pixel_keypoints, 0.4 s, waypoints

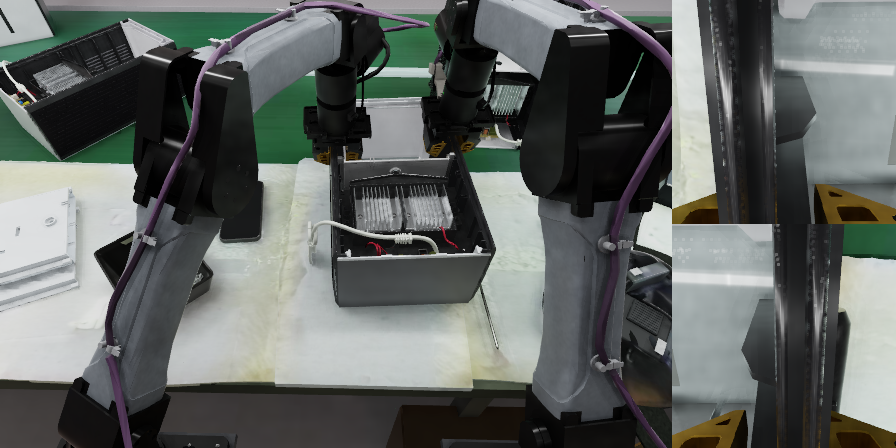R 186 -128 687, 2 54 84, 100 -4 1, 24. L 3 -114 689, 2 51 86, 100 -3 0, 24. Camera 546, -1 -66 -75

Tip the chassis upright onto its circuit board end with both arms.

R628295488602381491614380492 L498309478504390484493390484
